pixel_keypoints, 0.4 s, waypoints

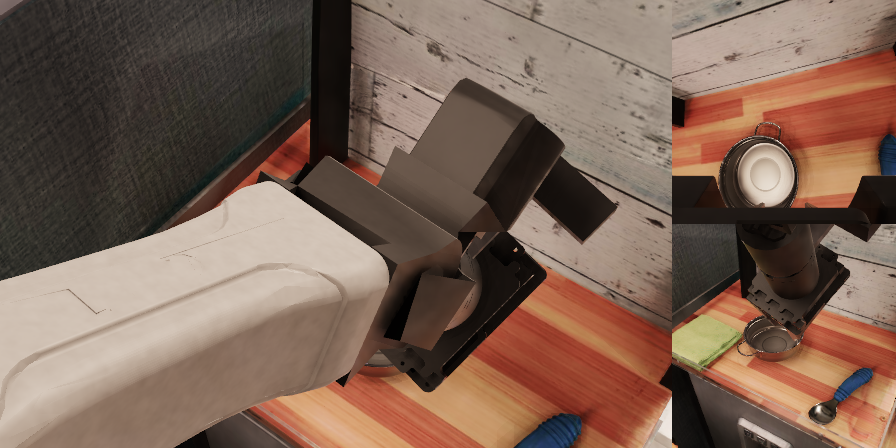R 47 73 589, 25 9 96, 68 69 -24, 35. Camera 587, 0 -62 -79

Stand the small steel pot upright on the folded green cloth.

R528688510534635510592730509
